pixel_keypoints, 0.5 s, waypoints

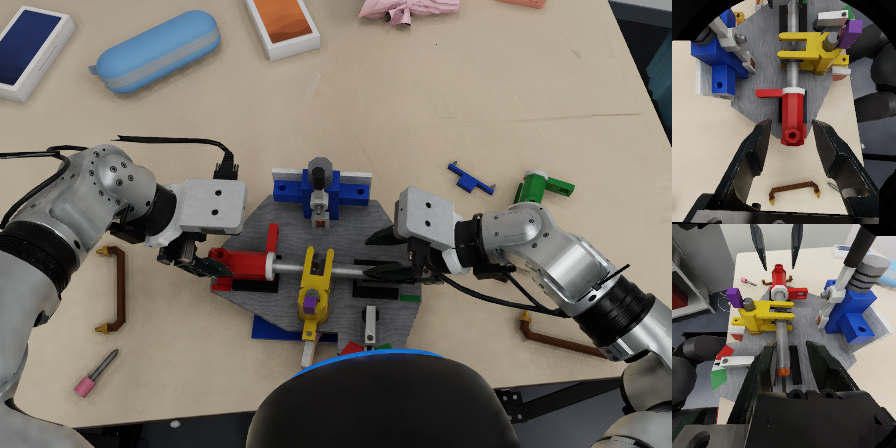R 43 37 632, -85 15 50, 11 -89 45, 34. L -119 29 618, 51 39 77, -6 91 -42, 46. Camera 696, 0 -46 -89

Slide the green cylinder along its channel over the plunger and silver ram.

R735487510621490539642436536 L364562417424603485426528448
